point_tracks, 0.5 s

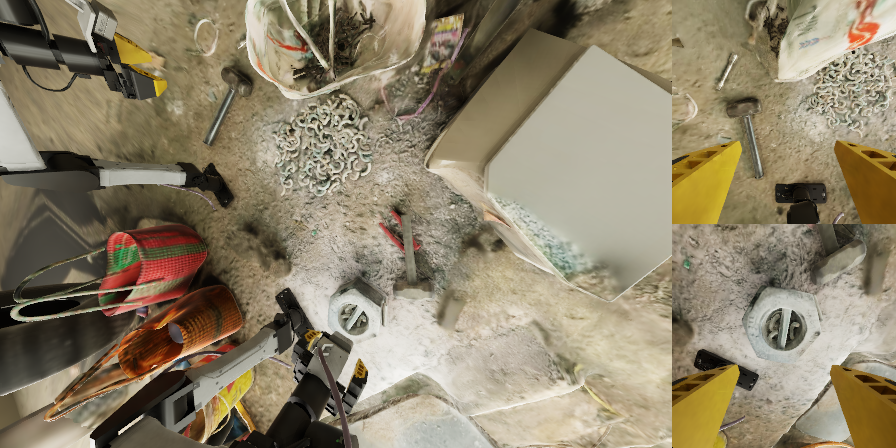R 1 275 420, 42 -17 89, 86 38 -34, 93. L -435 -366 455, 67 -32 67, 58 79 -20, 94. Camera 573, -37 1 -93
0: (305.6, 405.5, 0.313)
1: (315.1, 335.2, 0.439)
2: (360.0, 366.4, 0.401)
10: (71.0, 55.0, 0.374)
11: (161.5, 84.5, 0.443)
12: (143.1, 54.2, 0.466)

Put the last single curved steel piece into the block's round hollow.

0: (304.6, 409.9, 0.306)
1: (314.3, 336.0, 0.431)
2: (360.8, 367.0, 0.393)
10: (70.9, 55.0, 0.374)
11: (161.4, 84.5, 0.443)
12: (143.0, 54.1, 0.466)
